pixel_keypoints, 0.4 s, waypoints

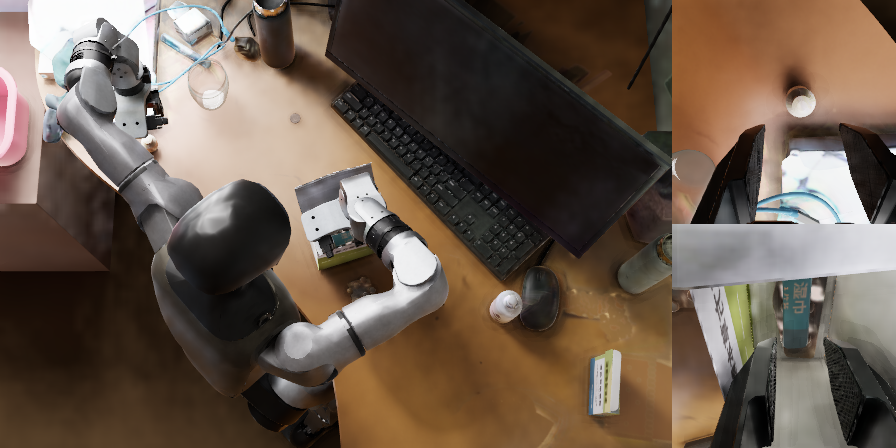R 36 6 1525, 0 27 96, -31 -92 25, 26. L -325 -164 1551, 3 50 87, -99 12 -3, 45. Camera 1528, 0 -27 -96

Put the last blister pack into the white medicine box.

R526458455528510459519475458 L292289500287359500329352500
